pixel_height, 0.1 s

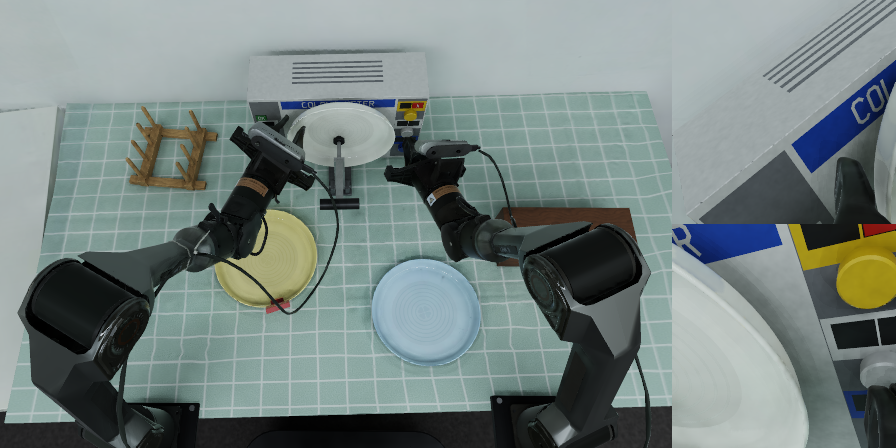R 113 754 462, -29 29 91, 93 32 20, 0. L -89 686 453, 34 18 92, 79 47 -39, 25. Camera 858, -2 92 38, 100 2 0

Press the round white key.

R411143103500501501500 L291128171500500500501
